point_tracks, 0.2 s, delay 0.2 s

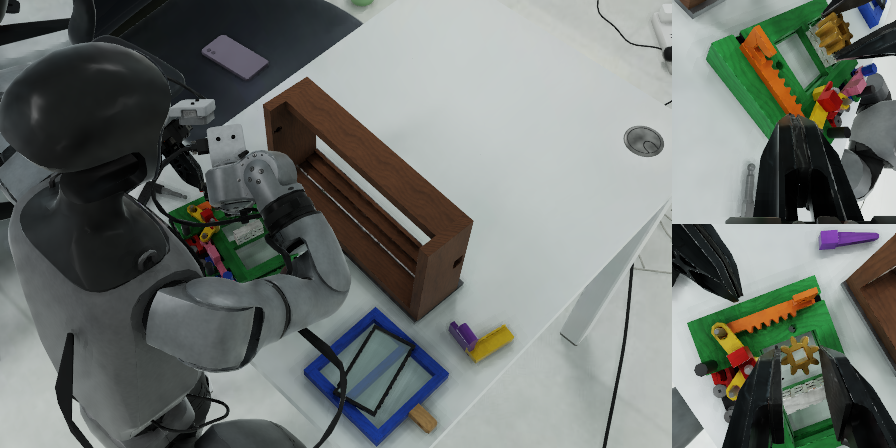R -142 -38 1190, -10 6 99, 98 -17 10, 24. L -203 -61 1230, 57 79 23, -17 38 -91, 0. Camera 1054, 0 -55 -84
0: (234.1, 188.9, 1.071)
1: (220.8, 199.9, 1.188)
2: (251.6, 194.8, 1.192)
10: (147.5, 115.5, 1.203)
11: (196.1, 184.5, 1.221)
12: (200.4, 180.0, 1.239)

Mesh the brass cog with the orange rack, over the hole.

0: (229.7, 187.4, 1.088)
1: (226.8, 195.3, 1.206)
2: (240.6, 193.8, 1.208)
10: (147.4, 115.4, 1.203)
11: (196.0, 184.5, 1.221)
12: (200.3, 179.9, 1.239)
